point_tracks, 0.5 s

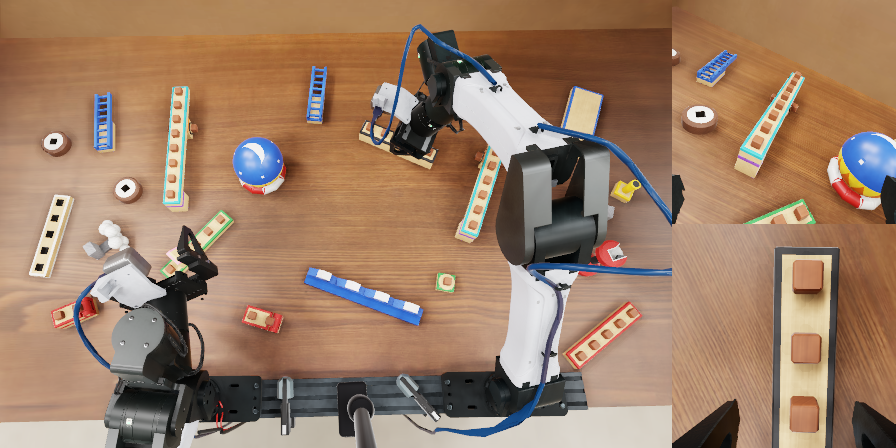R 128 -165 824, -31 17 94, 40 -87 29, 56. L -262 33 630, -26 -82 51, 89 -40 -20, 92. Camera 780, 0 -30 -95
0: (432.9, 114.6, 0.712)
1: (393.9, 156.0, 0.813)
2: (407.7, 124.6, 0.835)
10: (165.9, 320.8, 0.569)
11: (192.8, 231.0, 0.619)
12: (132.3, 260.2, 0.642)

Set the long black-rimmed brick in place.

0: (430.5, 121.5, 0.733)
1: (392.7, 160.5, 0.834)
2: (406.8, 130.6, 0.856)
10: (165.9, 320.8, 0.569)
11: (192.8, 231.0, 0.619)
12: (132.2, 260.2, 0.642)
